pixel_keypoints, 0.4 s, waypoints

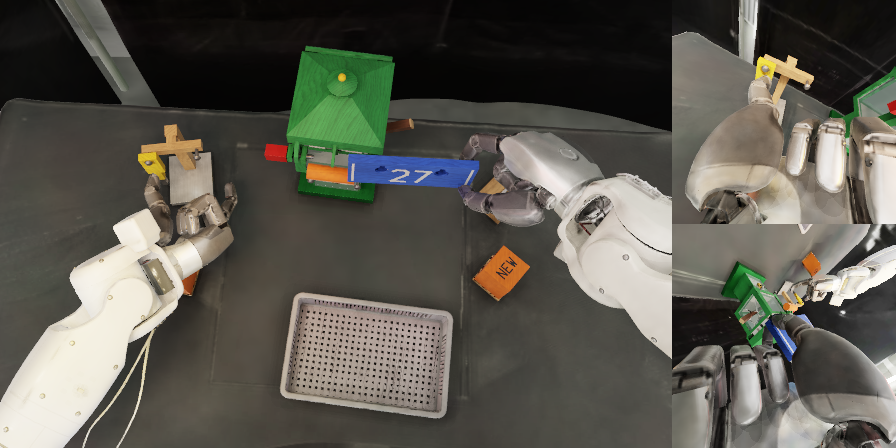R 154 -52 752, -60 14 79, -13 96 -26, 8, tips -42 -85 194, -41 -100 193, -25 -77 96, -5 -80 91, 13 -87 82. L -209 -65 885, -9 -93 36, 92 6 39, 94, tips -59 45 197, -62 156 196, -25 77 98, -4 79 93, 14 85 83. Camera 950, 0 -30 -95

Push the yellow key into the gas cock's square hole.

R709405500626426499624448501t500500500i500500500 L318553492359437487284455542
